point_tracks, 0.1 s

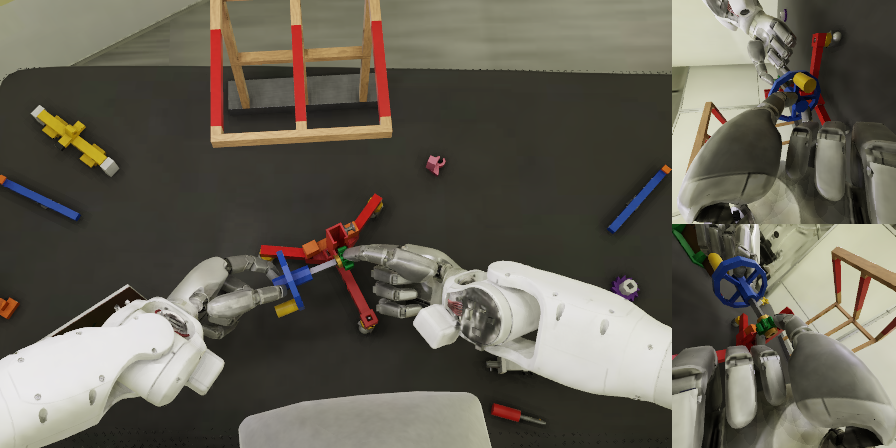R 19 45 926, -99 -14 -2, 4 -18 -98, 26, tips -48 -74 196, -47 -109 198, -28 -73 100, -8 -77 94, 10 -85 84. L -76 83 916, 90 6 43, -39 -33 86, 15, tips -45 82 191, -47 108 191, -28 77 99, -7 79 94, 11 85 83. Camera 1015, 0 -32 -95
0: (436.7, 269.2, 0.928)
1: (348.7, 259.0, 0.948)
2: (350.8, 254.6, 0.903)
3: (-0.048, -0.074, 0.196)
4: (-0.047, -0.109, 0.198)
5: (-0.028, -0.073, 0.100)
6: (-0.008, -0.077, 0.094)
7: (0.010, -0.085, 0.084)
10: (191.4, 283.9, 0.864)
11: (275.8, 280.3, 0.931)
12: (284.1, 290.9, 0.901)
13: (-0.045, 0.082, 0.191)
14: (-0.047, 0.108, 0.191)
15: (-0.028, 0.077, 0.099)
16: (-0.007, 0.079, 0.094)
17: (0.011, 0.085, 0.083)

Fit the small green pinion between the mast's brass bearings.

0: (436.3, 269.2, 0.928)
1: (348.8, 258.1, 0.935)
2: (349.8, 256.2, 0.916)
3: (-0.049, -0.073, 0.197)
5: (-0.028, -0.073, 0.099)
10: (192.2, 286.6, 0.859)
11: (277.8, 283.8, 0.922)
12: (283.0, 289.7, 0.905)
13: (-0.046, 0.081, 0.191)
14: (-0.047, 0.107, 0.191)
